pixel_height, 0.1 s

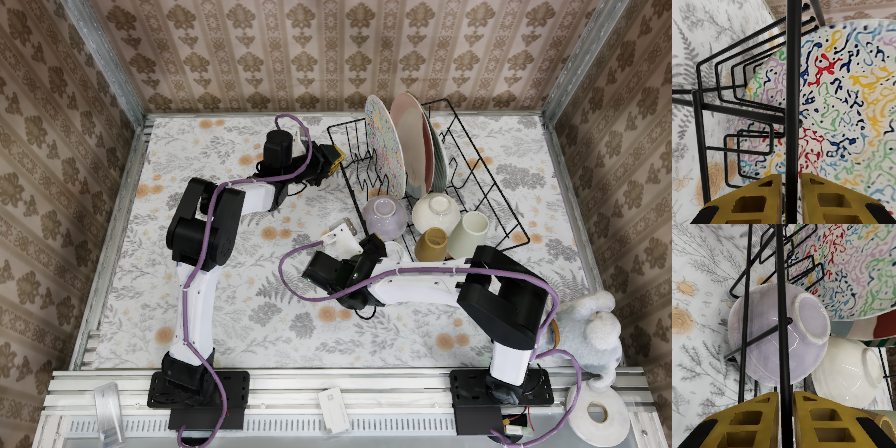R 72 879 453, 25 46 85, 69 -71 18, 5. L 6 879 681, 82 27 51, 26 -96 10, 5. Camera 992, 0 87 49, 100 0 0

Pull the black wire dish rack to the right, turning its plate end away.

R367244108497508505495 L345158110498510502495
